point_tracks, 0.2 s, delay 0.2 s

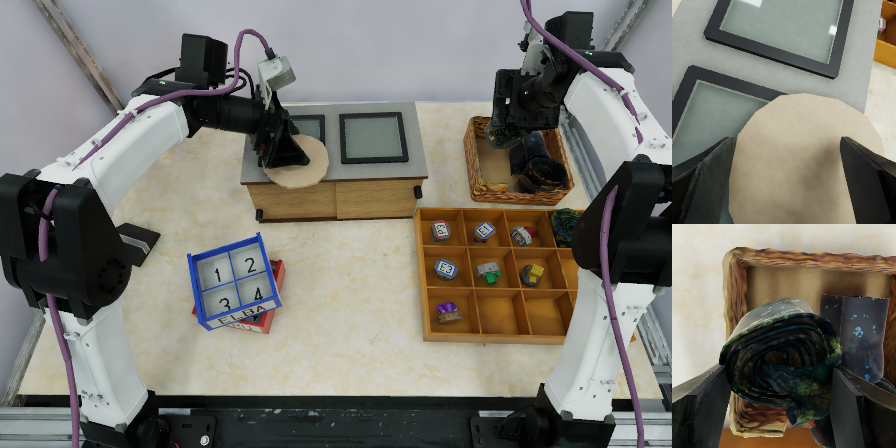R 352 -204 772, 4 -13 99, 100 3 -3, 64. L -68 -149 694, 88 3 47, 29 74 -60, 79. Camera 709, -2 -50 -87
0: (539.4, 114.0, 0.653)
1: (489.3, 122.6, 0.773)
2: (531.3, 123.7, 0.771)
10: (232.2, 132.6, 0.638)
11: (305.5, 159.5, 0.664)
12: (292.8, 126.0, 0.724)

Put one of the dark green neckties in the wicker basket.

0: (537.3, 103.1, 0.658)
1: (498.8, 112.1, 0.777)
2: (520.2, 112.6, 0.775)
10: (232.2, 132.6, 0.638)
11: (305.6, 159.7, 0.664)
12: (292.7, 125.9, 0.725)
